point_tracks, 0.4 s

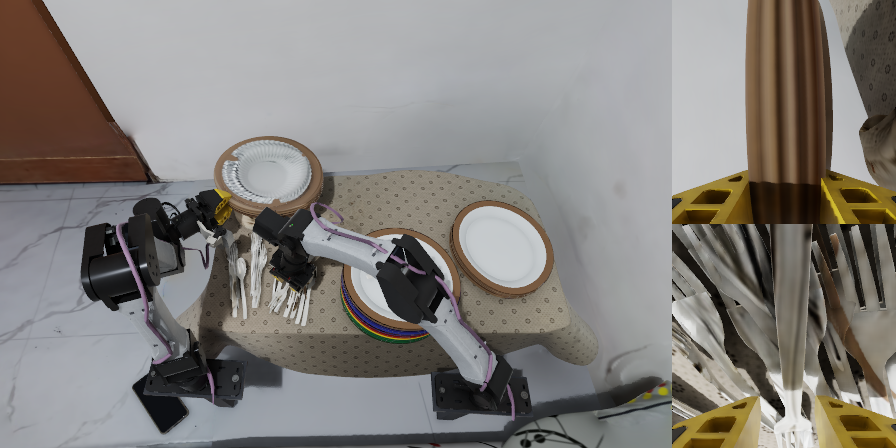R -116 141 1002, -21 57 80, 83 54 -16, 28. L -260 -54 988, 75 -51 42, -7 57 82, 29. Camera 965, 2 -51 -86
0: (295.0, 257.2, 0.907)
1: (280.5, 276.7, 1.006)
2: (296.4, 287.6, 0.998)
10: (181.8, 227.1, 0.938)
11: (228.7, 207.5, 1.008)
12: (225.7, 194.8, 0.968)

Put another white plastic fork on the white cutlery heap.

0: (298.2, 244.9, 0.855)
1: (282.9, 266.6, 0.955)
2: (299.9, 278.4, 0.946)
10: (181.9, 227.1, 0.938)
11: (228.0, 203.9, 0.996)
12: (226.7, 198.8, 0.980)
